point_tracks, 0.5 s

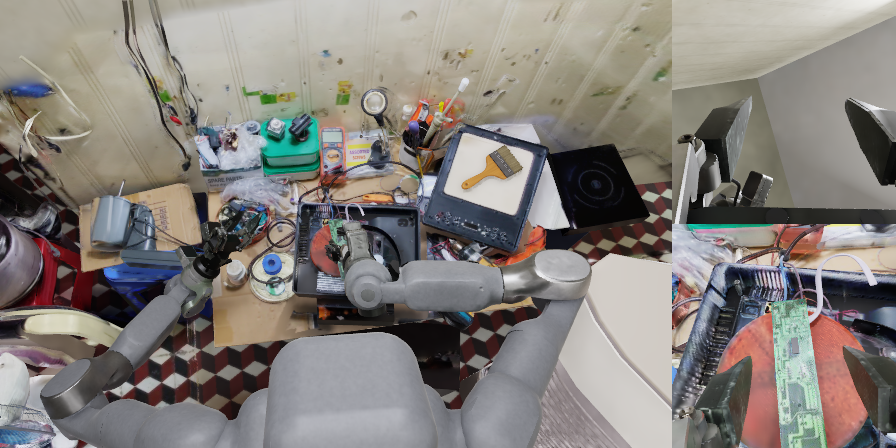R 20 38 1213, -15 -27 95, 98 -19 10, 60. L -195 -20 1078, 64 -67 -38, -54 -4 -84, 59. Camera 1322, 1 -43 -90
0: (352.4, 254.4, 1.098)
1: (328.5, 241.9, 1.208)
2: (358.8, 235.8, 1.217)
10: (221.6, 249.2, 1.124)
11: (237.9, 214.1, 1.045)
12: (262.1, 216.0, 1.112)

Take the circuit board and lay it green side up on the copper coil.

done
